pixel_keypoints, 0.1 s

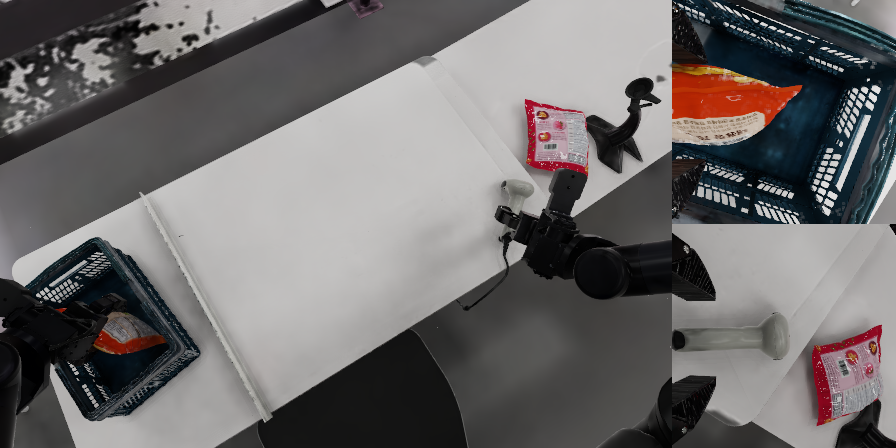R 405 -14 1006, 17 -22 96, 95 31 -10, 65. L -449 204 909, -8 20 98, 50 -84 21, 81. Camera 1068, 0 -32 -95

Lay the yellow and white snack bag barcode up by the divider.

R699509500665480500707501500 L245657500287623499258687500
